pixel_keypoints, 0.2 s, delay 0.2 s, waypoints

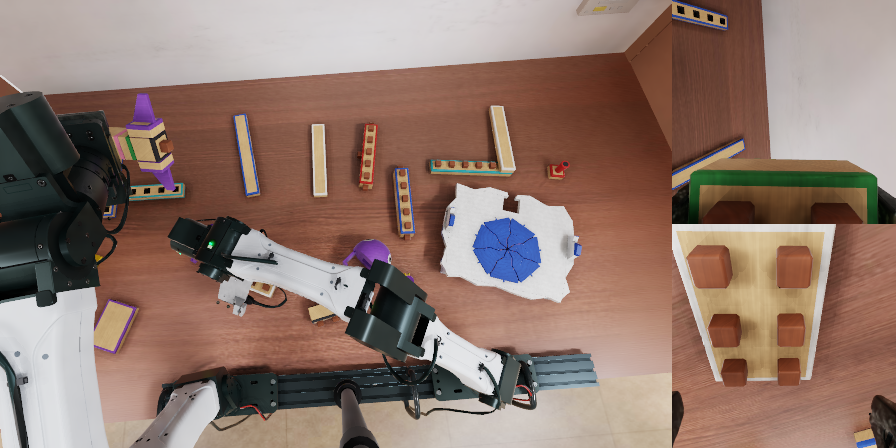R -152 67 747, 5 8 100, -93 -35 8, 90. L -319 -108 477, -37 -53 76, 1 -82 -57, 63. Camera 786, 0 -32 -95

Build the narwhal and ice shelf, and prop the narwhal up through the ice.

R420549545462562535412533540 L245438499254355524266401476
